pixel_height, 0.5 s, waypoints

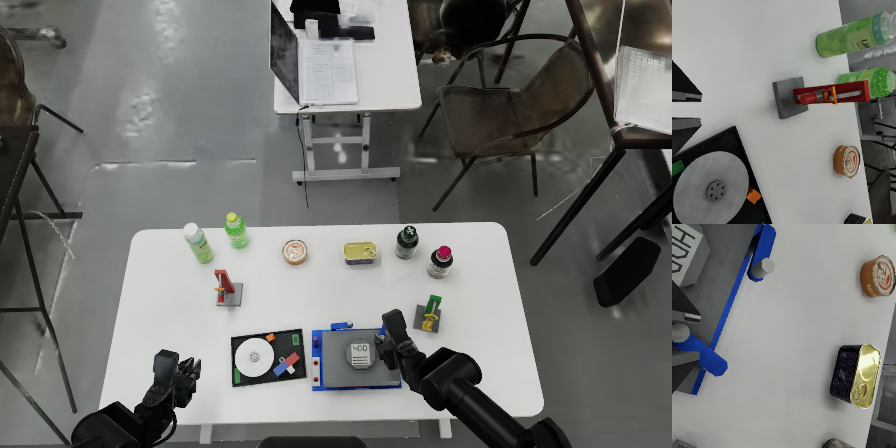R 123 1342 409, -26 76 59, 92 1 39, 21. L -361 1286 322, 19 67 72, 97 0 -26, 12. Camera 1437, 0 87 49, 100 0 0

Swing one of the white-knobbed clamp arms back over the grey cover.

R387335122500492499515 L193366151500500500501
